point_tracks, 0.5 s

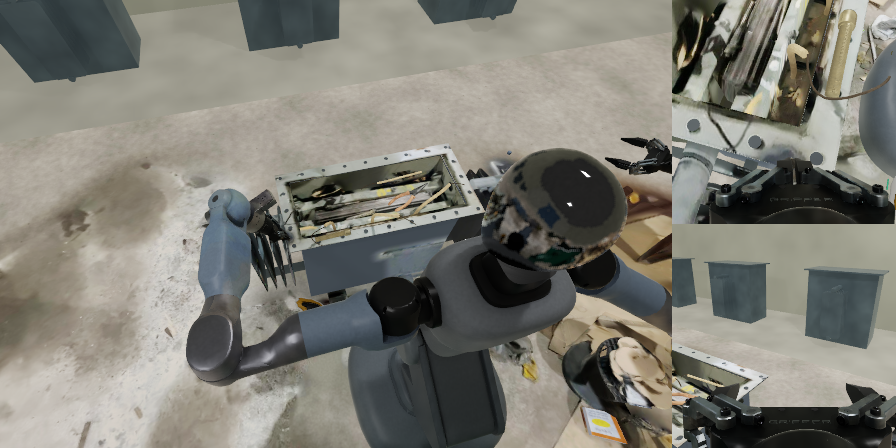R 796 -218 977, -67 -44 60, 71 -61 35, 103. L -157 44 1106, 37 29 88, 49 75 -45, 5. Camera 1638, 0 -51 -86
0: (664.9, 161.9, 0.905)
1: (603.4, 159.8, 0.955)
2: (621.8, 136.9, 0.998)
10: (267.8, 227.1, 1.000)
11: (289.5, 240.4, 1.100)
12: (286.2, 234.5, 1.112)

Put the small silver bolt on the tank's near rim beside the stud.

10: (269.4, 222.4, 0.973)
11: (290.9, 236.0, 1.075)
12: (288.2, 231.2, 1.084)
